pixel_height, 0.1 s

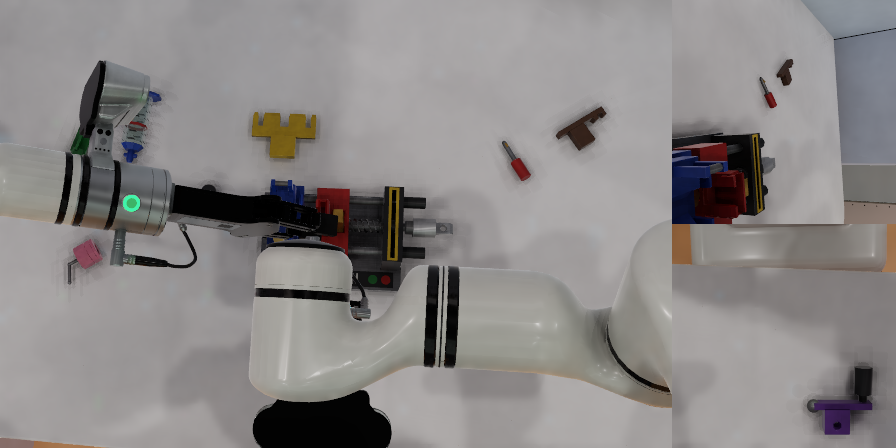R -18 823 124, 0 99 15, -100 0 5, 40. L -19 745 189, 90 43 -4, 43 -90 -8, 26. Camera 917, 0 97 25, 100 0 0

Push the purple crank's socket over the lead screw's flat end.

R318314088500500500501 L315227172500500500501
